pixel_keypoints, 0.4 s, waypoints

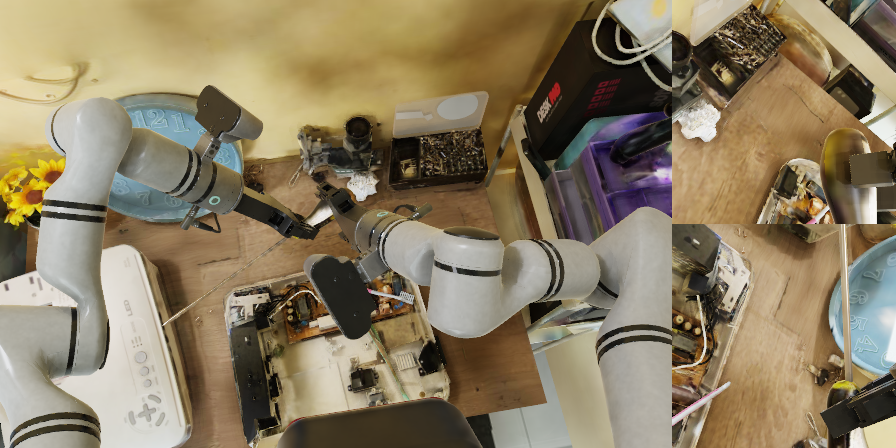R 0 -14 777, -35 -18 92, -47 -82 -33, 64. L -46 3 787, 63 30 71, 55 48 -69, 25. Camera 962, 0 -35 -94

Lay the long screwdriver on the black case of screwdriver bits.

R528508527509520523481447524 L402460500470508511463498489
